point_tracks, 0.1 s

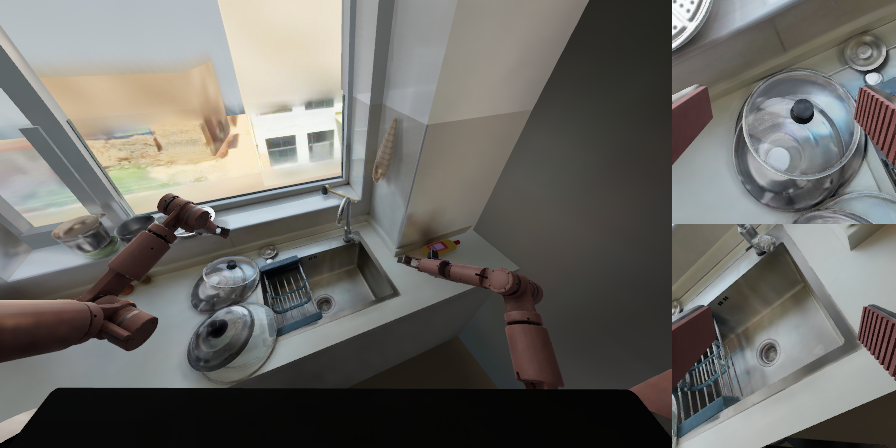R 256 141 807, -32 5 95, 88 38 27, 81. L -472 42 887, -16 28 95, 98 14 13, 81. Base. Camera 898, 0 -75 -66
0: (433.0, 268.5, 0.693)
1: (397.0, 259.2, 0.793)
2: (419.8, 268.7, 0.821)
10: (202.1, 226.4, 0.773)
11: (227.9, 236.5, 0.893)
12: (200.4, 232.9, 0.880)
base: (0.000, 0.000, 0.000)

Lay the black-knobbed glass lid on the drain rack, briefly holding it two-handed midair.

10: (202.1, 226.4, 0.773)
11: (227.8, 236.4, 0.893)
12: (200.4, 232.9, 0.880)
base: (0.008, 0.000, -0.006)
